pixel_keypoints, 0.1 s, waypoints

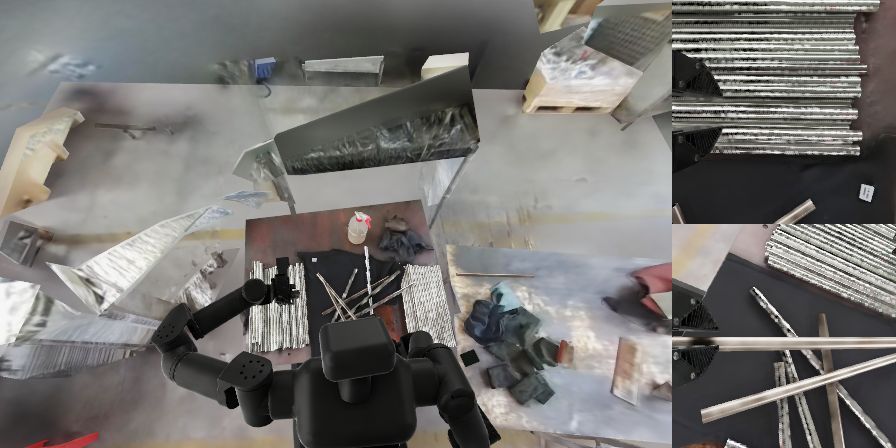R 82 460 1152, -43 19 88, 84 -28 47, 14. L -189 302 1227, -1 34 94, 99 -11 5, 28. Camera 1336, 0 -42 -91

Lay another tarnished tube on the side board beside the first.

R538683500519676503523673497 L451603500460607500450609500
